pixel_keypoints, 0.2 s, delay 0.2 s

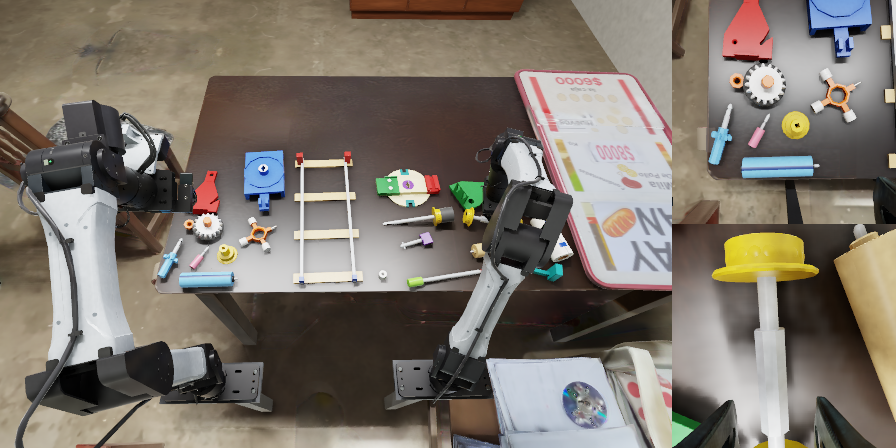R 419 -27 933, 24 55 80, -21 84 -51, 39. L -315 -48 648, -2 6 100, 100 -2 2, 98. Camera 843, 2 -51 -86

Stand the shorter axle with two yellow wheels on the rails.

R661453529655482524655505529
